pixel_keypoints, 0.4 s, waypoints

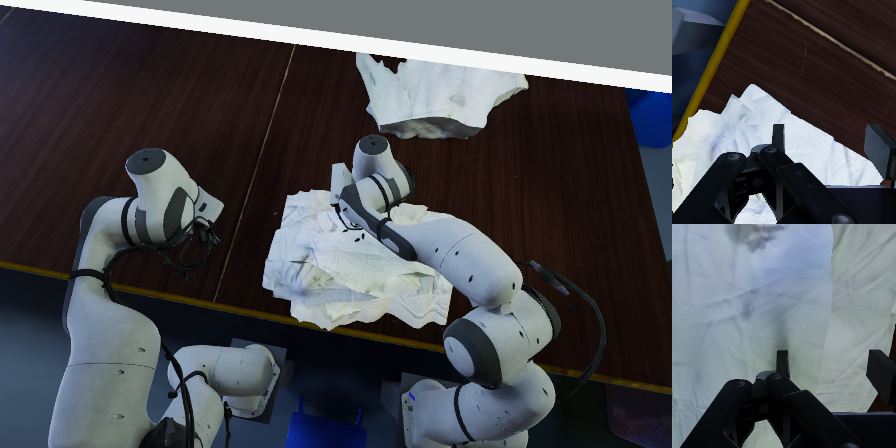R 87 -55 1059, 0 39 92, 6 -92 39, 62. L -345 19 884, -1 39 92, -33 -87 36, 63. Camera 1218, 0 -39 -92

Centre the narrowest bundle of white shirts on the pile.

R529454514525498511526461514 L360483500375493498380528502
